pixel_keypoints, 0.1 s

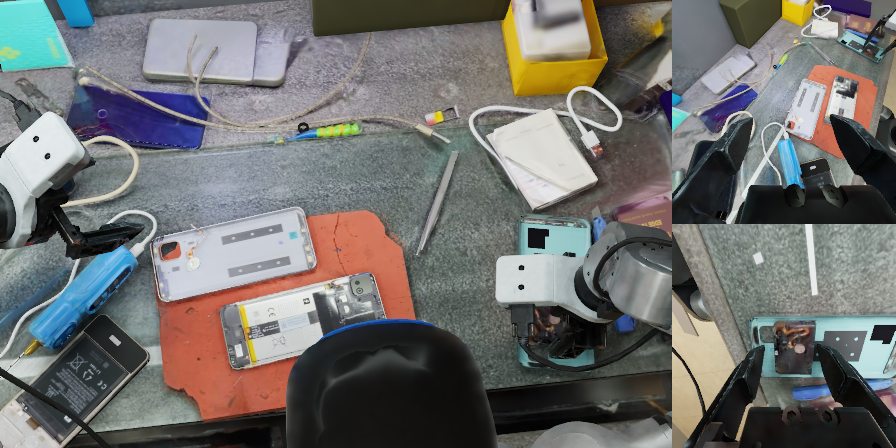R 223 102 907, -17 43 89, 11 -89 45, 56. L -207 -26 812, 63 -14 76, 59 73 -35, 81. Camera 882, 0 -43 -90

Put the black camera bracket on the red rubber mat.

R767589508717707507717596508 L154484500303521499247397501
